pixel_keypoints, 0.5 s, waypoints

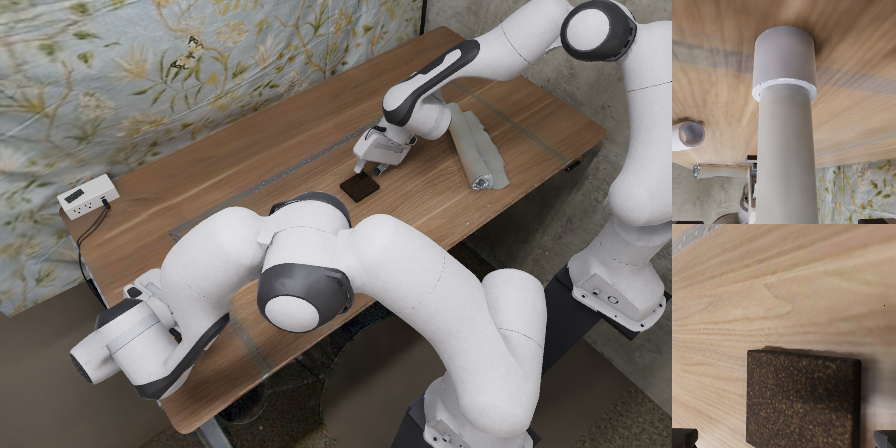R 89 -147 1324, -50 78 38, 59 -1 81, 78. L -293 138 1058, 55 -42 72, -81 -48 34, 65. Camera 1035, 0 -59 -81

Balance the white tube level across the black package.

R556364500523418500542422500 L321638500354579499379607501
